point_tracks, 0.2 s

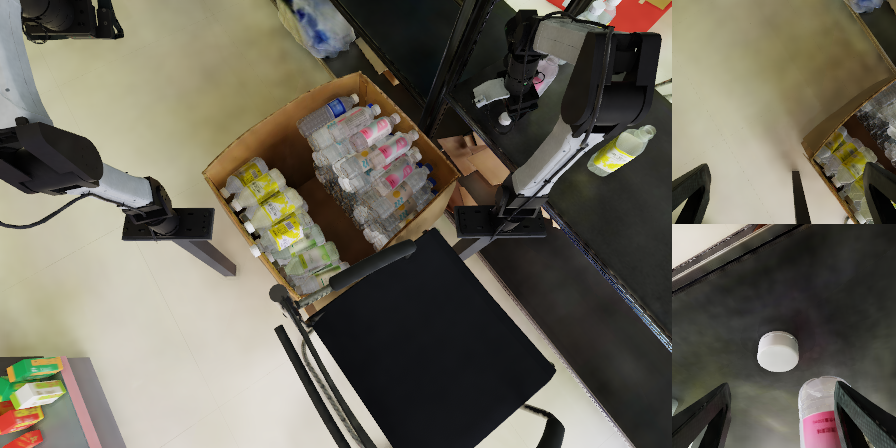R 448 -299 927, 27 29 92, -17 -92 35, 67. L -456 -358 674, -4 -17 98, 100 -2 3, 98. Camera 829, 0 -33 -94
0: (520.2, 75.8, 0.817)
1: (517.0, 121.2, 0.912)
2: (505.6, 93.6, 0.942)
10: (41.0, 3.3, 0.556)
11: (122.8, 30.9, 0.676)
12: (57.8, 31.3, 0.672)

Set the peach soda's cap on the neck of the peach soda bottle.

0: (519.4, 81.2, 0.825)
1: (516.2, 125.3, 0.921)
2: (505.1, 97.9, 0.950)
10: (40.9, 3.3, 0.556)
11: (122.8, 30.8, 0.676)
12: (57.8, 31.3, 0.672)
